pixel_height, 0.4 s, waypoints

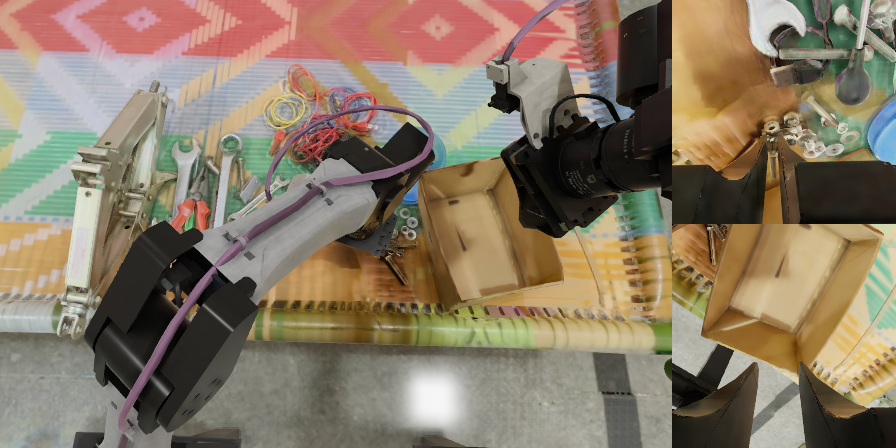R 220 476 190, -23 93 28, 79 1 61, 30. L 60 677 214, -4 99 10, 33 -8 94, 8. Camera 703, 0 94 34, 100 0 0

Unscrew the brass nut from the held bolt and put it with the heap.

R535208227500500500499 L375242027500500500492
